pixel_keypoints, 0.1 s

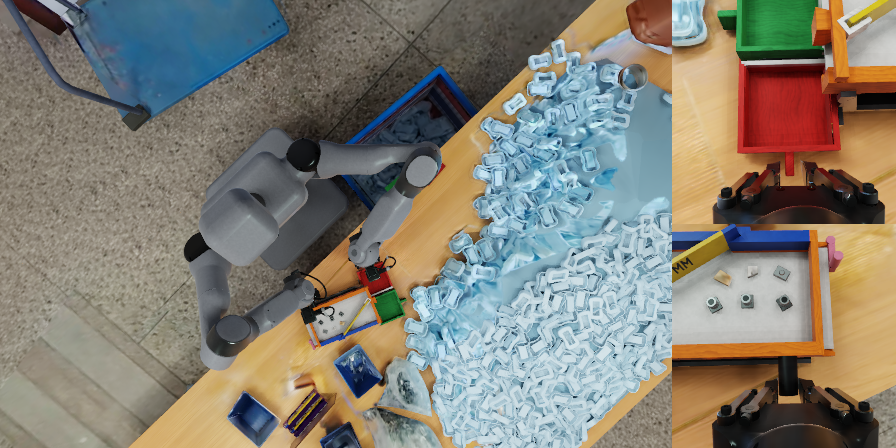R -90 274 1948, 9 20 98, -93 38 1, 20. L 117 145 1994, 10 20 97, -92 38 1, 21. Camera 2011, 1 4 -100

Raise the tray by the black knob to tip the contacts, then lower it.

R470611500478612500473615500 L530552500525563500538554500
